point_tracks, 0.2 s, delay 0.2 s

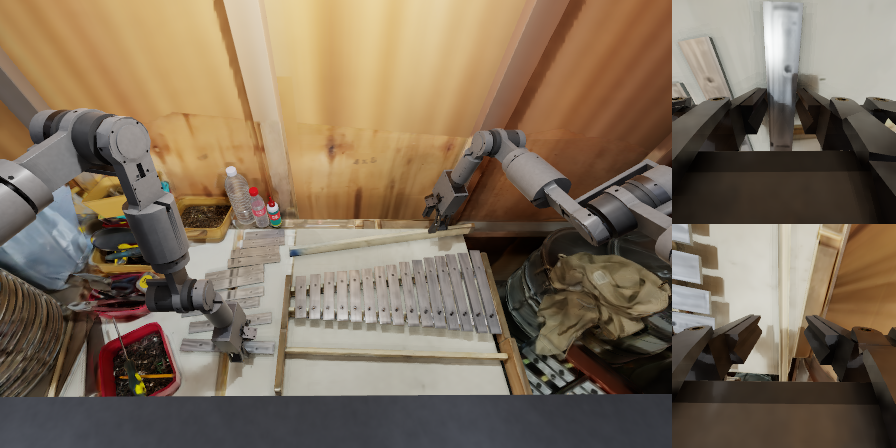R 303 -6 1035, -11 53 84, -15 -85 51, 49. L -249 334 879, 0 59 81, -2 81 -59, 33. Base. Camera 931, 0 -59 -81
0: (444.0, 200.3, 0.934)
1: (432.8, 231.3, 1.018)
2: (426.4, 213.2, 1.053)
10: (234.2, 332.1, 0.782)
11: (243.5, 355.7, 0.864)
12: (247.0, 336.0, 0.895)
base: (0.000, 0.000, 0.000)

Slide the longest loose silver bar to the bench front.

0: (444.0, 200.2, 0.934)
1: (432.8, 231.2, 1.018)
2: (426.4, 213.1, 1.053)
10: (233.2, 338.3, 0.771)
11: (243.6, 355.0, 0.863)
12: (245.7, 347.4, 0.875)
